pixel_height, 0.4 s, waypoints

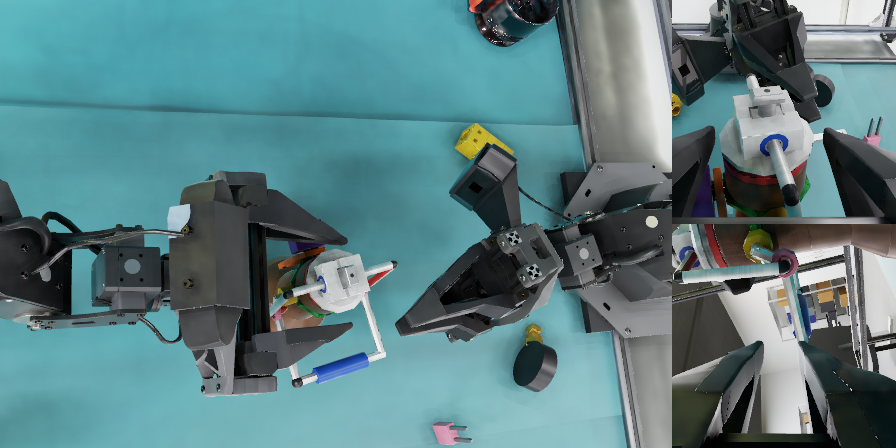R 289 549 68, -93 0 -37, 9 97 -23, 17. L 209 520 88, 99 10 6, 6 0 -100, 58. Camera 696, 36 90 23, 93 -37 0

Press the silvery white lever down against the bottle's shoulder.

R414319147500500500501 L336282177500500500458
